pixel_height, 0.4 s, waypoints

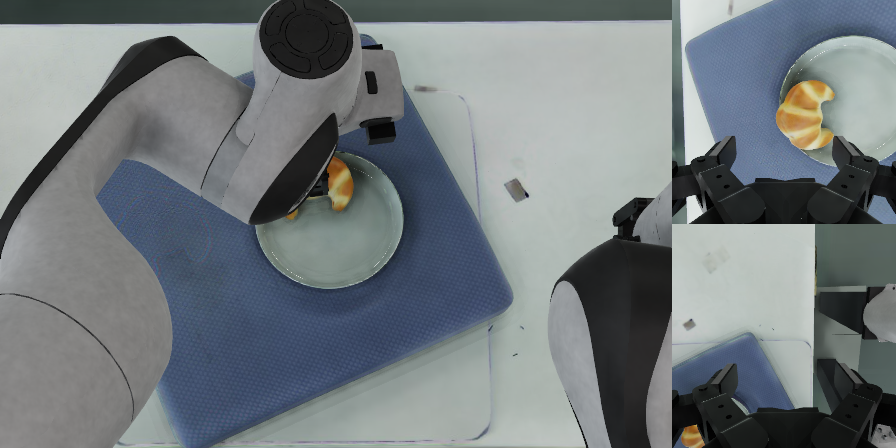R 248 712 194, -2 100 -1, -3 -1 -100, 85. L -32 837 428, -3 97 24, 14 24 -96, 85. Camera 1021, 0 93 36, 100 0 0

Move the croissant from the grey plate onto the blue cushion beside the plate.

L313152157500500500499
